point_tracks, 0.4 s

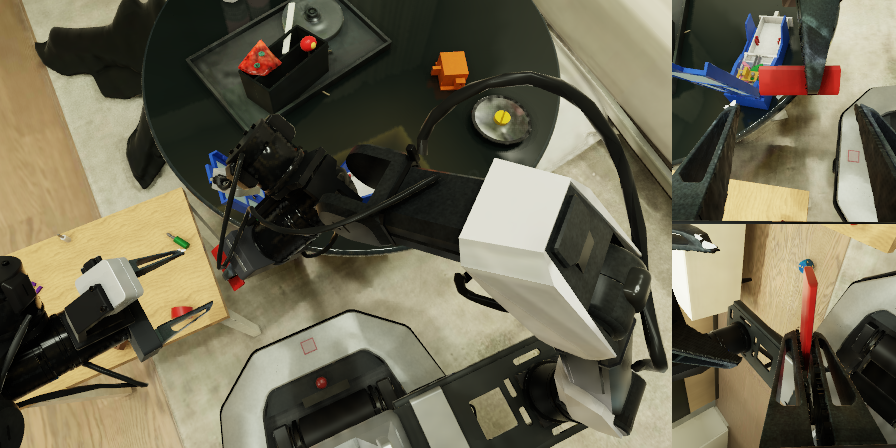R -128 63 512, -68 54 50, 49 -17 85, 4. L -174 69 483, 71 -36 60, 54 83 -14, 68. Camera 742, 0 -34 -94
0: (293.7, 222.5, 0.452)
1: (227.3, 276.9, 0.502)
2: (240.6, 271.8, 0.522)
10: (79.1, 335.7, 0.411)
11: (207.6, 314.2, 0.477)
12: (171.4, 251.3, 0.489)

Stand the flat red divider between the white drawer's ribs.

0: (323.7, 201.8, 0.416)
1: (254.2, 254.3, 0.479)
2: (266.3, 250.0, 0.495)
10: (104.8, 321.5, 0.423)
11: (226.0, 296.4, 0.489)
12: (185.1, 246.0, 0.515)
